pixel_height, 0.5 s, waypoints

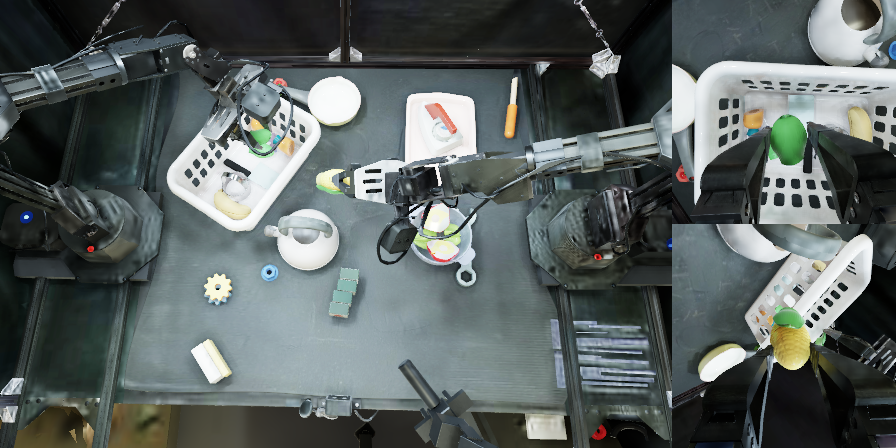R 8 741 331, -67 69 27, -74 -60 -30, 30. L -145 770 431, 41 90 -18, -47 4 -88, 30. Camera 925, -1 95 32, 100 1 0

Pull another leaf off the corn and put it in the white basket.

R346180183500500500470 L246134106512505531470
